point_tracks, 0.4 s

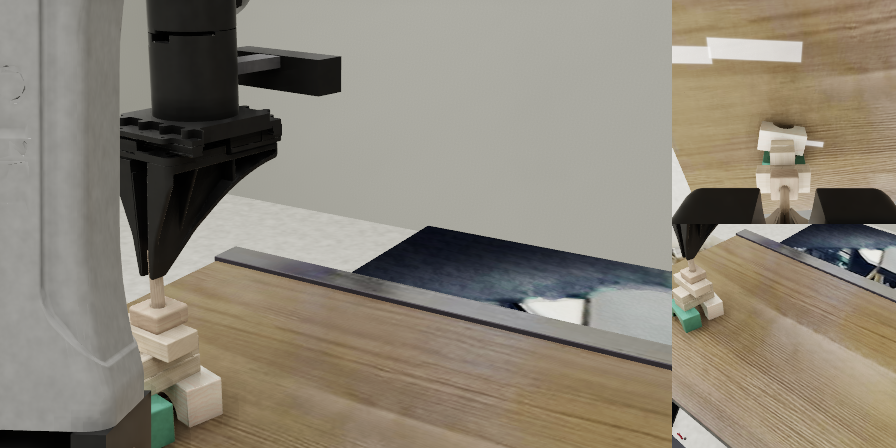R -121 22 615, 0 95 30, 78 19 -60, 6. Camera 337, 0 -95 -32
0: (140.9, 74.9, 0.578)
1: (138.8, 253.9, 0.623)
2: (165.1, 262.6, 0.607)

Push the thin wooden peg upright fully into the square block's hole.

0: (141.6, 86.7, 0.581)
1: (142.2, 265.8, 0.622)
2: (162.2, 272.5, 0.610)
